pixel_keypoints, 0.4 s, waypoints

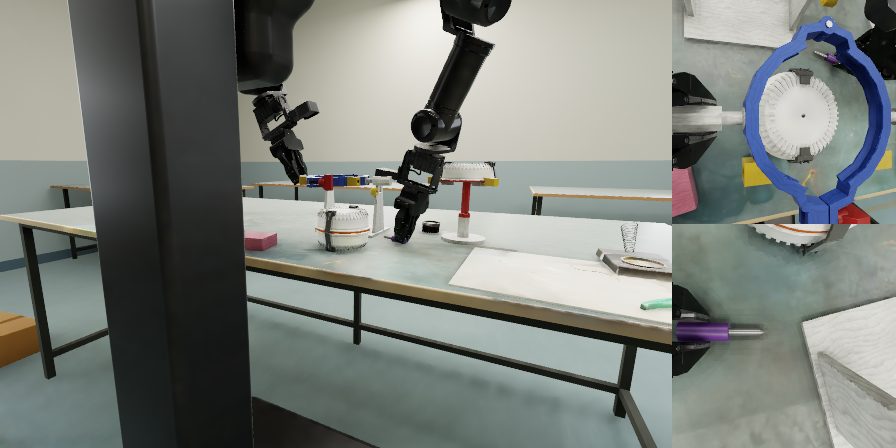R 184 37 923, -18 92 35, 70 -13 70, 16. L -101 -125 923, 38 93 -5, -49 16 -85, 21. Camera 212, 0 -98 -18

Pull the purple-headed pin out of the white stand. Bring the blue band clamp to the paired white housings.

R576458499563521505568519493 L451387499465446509468445490
